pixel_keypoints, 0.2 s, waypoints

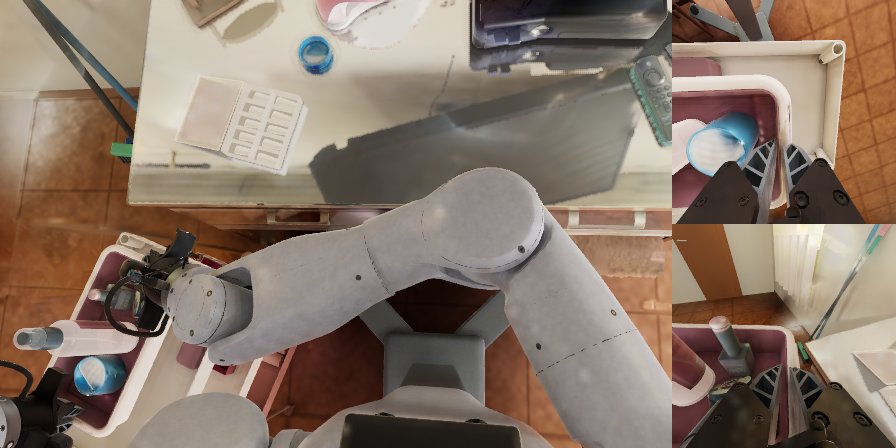R -289 60 795, -64 -20 74, 39 -92 9, 5. L -382 273 778, 18 19 96, -40 91 -11, 5. Camera 877, -18 -18 -97

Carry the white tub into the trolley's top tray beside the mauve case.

R339598499303573499309553499 L176803500235790501242771500
